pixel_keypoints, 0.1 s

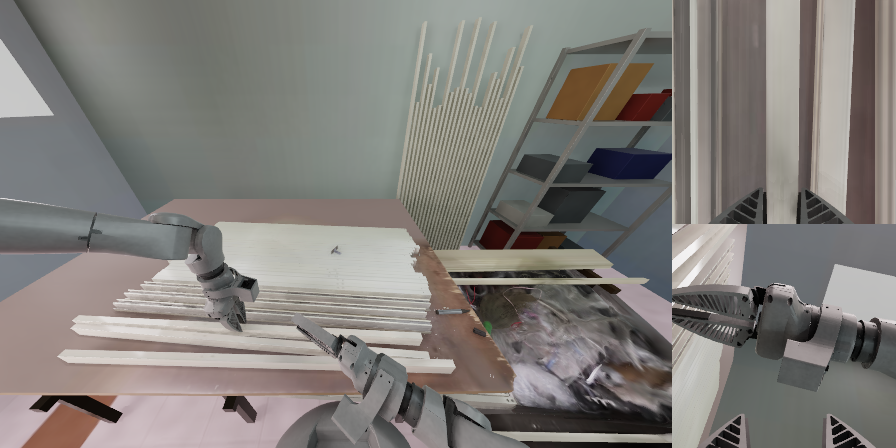R -82 236 443, -84 -32 44, -8 -73 -68, 43. L -302 318 593, 1 84 54, -5 54 -84, 17. Base. Camera 652, 0 -84 -54

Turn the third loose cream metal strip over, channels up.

R510699498469656502461644480 L392611487402652501406643477 B500500500
